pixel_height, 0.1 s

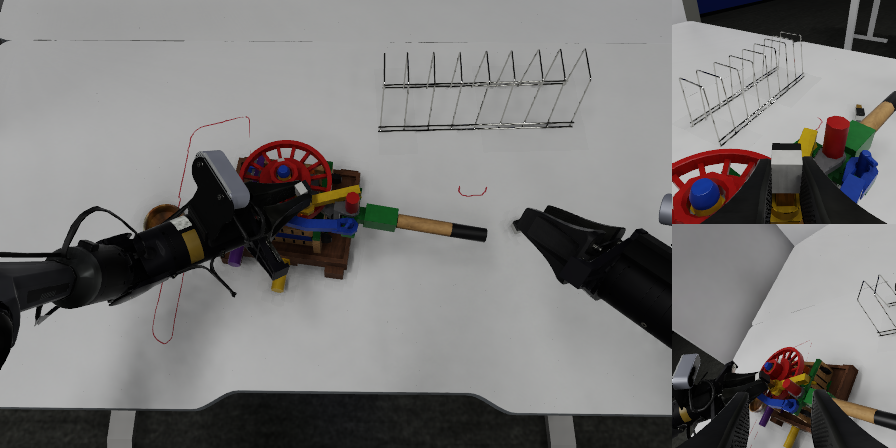R 197 559 258, -64 26 73, 65 68 33, 33. L -52 692 354, 81 26 52, 53 2 -84, 14. Camera 853, -1 91 42, 100 1 0

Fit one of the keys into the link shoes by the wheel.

R545222294500500500501 L296196156499501499486
